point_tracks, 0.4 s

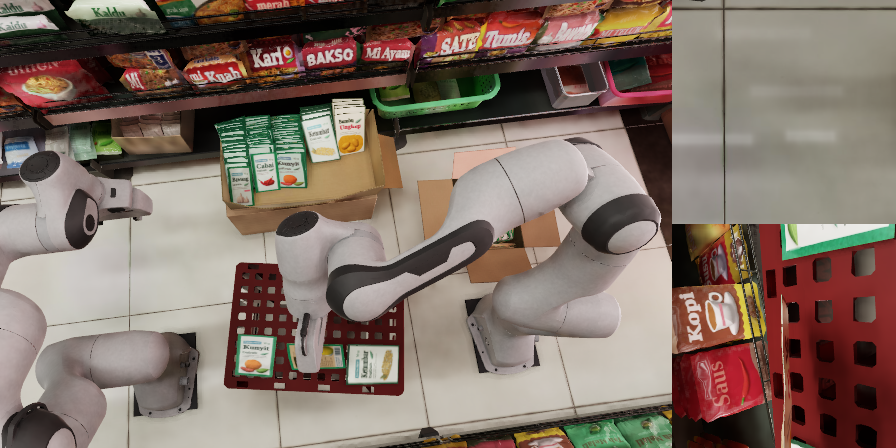R -34 233 841, 10 83 55, 9 -56 83, 2. L -518 -13 1025, 0 32 95, 99 -12 4, 78. Camera 1273, 0 -28 -96
0: (310.7, 298.4, 0.775)
1: (318.0, 348.2, 0.832)
2: (319.4, 339.4, 0.850)
10: (90.1, 199.9, 0.911)
11: (138.4, 216.1, 1.027)
12: (96.7, 221.2, 1.023)

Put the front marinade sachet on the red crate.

0: (309.8, 302.9, 0.799)
1: (317.1, 354.5, 0.847)
2: (317.7, 347.1, 0.864)
